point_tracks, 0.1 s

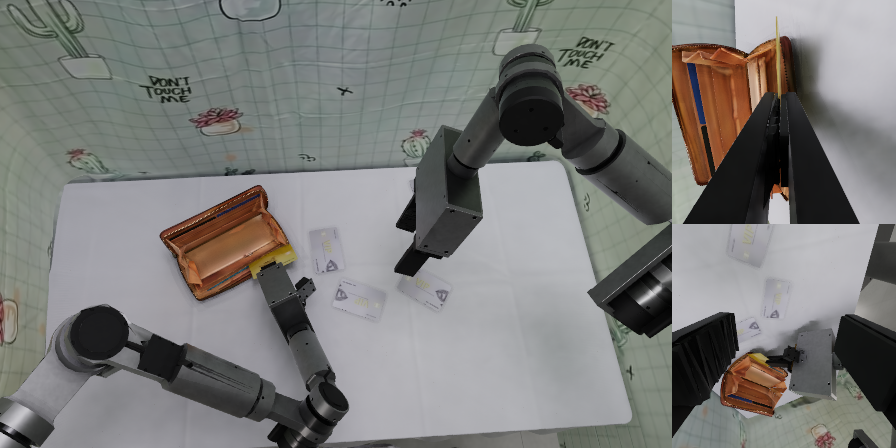R 103 29 672, -27 59 76, -11 76 -64, 70. L -114 85 826, -36 -47 81, 27 78 57, 1. Camera 832, 0 -39 -92
0: (445.1, 190.5, 0.581)
1: (407.9, 220.8, 0.700)
2: (407.3, 270.1, 0.643)
10: (290.6, 314.5, 0.729)
11: (273.7, 276.5, 0.832)
12: (269.6, 267.9, 0.820)

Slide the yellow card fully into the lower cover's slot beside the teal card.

0: (445.1, 190.5, 0.581)
1: (407.9, 220.7, 0.700)
2: (407.3, 270.2, 0.643)
10: (288.3, 315.9, 0.728)
11: (271.5, 277.6, 0.831)
12: (267.5, 269.5, 0.819)
